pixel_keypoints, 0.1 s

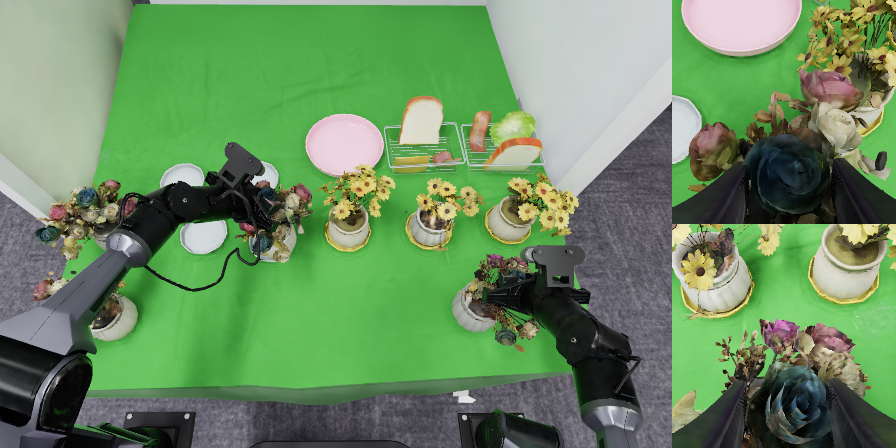R 320 96 706, 0 -25 97, 100 1 1, 41. L -133 -49 756, 45 -11 88, 76 57 -31, 42. Camera 855, 1 -47 -88

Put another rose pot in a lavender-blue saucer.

R717623486677574487688574486 L384441526427435536419428517
